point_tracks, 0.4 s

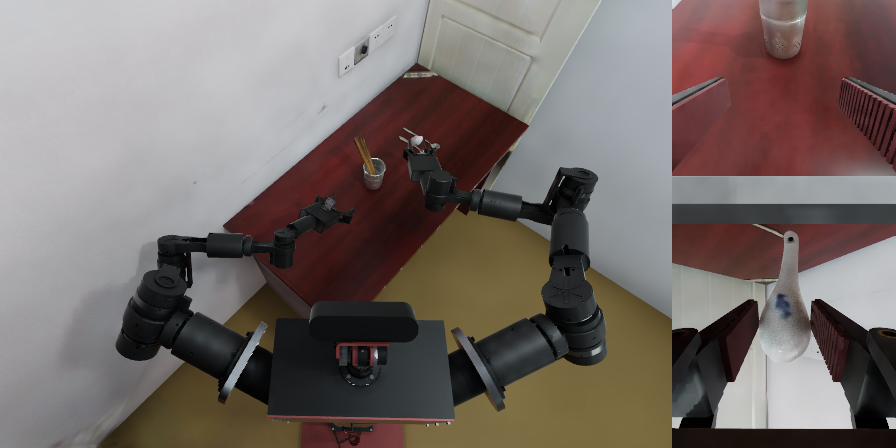R 287 -286 1358, 2 -64 77, -100 0 2, 42. L 30 -75 1386, 50 -30 81, 81 51 -31, 84. Camera 1293, -2 -48 -88
0: (421.9, 160.7, 1.265)
1: (425.5, 143.5, 1.357)
2: (407.9, 143.6, 1.359)
10: (327.2, 212.6, 1.288)
11: (356.0, 210.5, 1.370)
12: (332.8, 196.5, 1.402)

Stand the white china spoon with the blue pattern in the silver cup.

0: (392.1, 155.6, 1.227)
1: (394.7, 145.5, 1.335)
2: (378.3, 149.2, 1.339)
10: (327.2, 212.6, 1.288)
11: (356.2, 210.6, 1.370)
12: (332.6, 196.4, 1.402)
